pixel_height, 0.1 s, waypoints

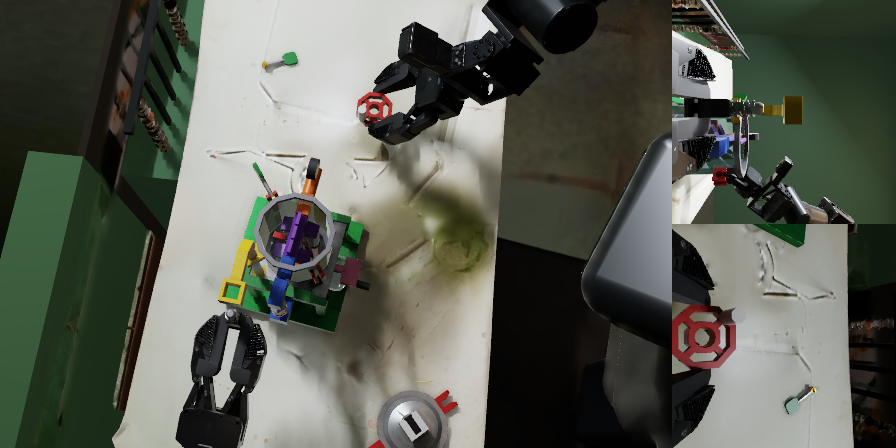R 61 1033 510, -68 73 9, 12 0 99, 56. L -132 931 149, 20 -16 97, 98 0 -20, 17. Camera 1105, 0 96 30, 100 0 0

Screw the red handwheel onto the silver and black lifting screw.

R363112120500493499486 L240309183499501500486
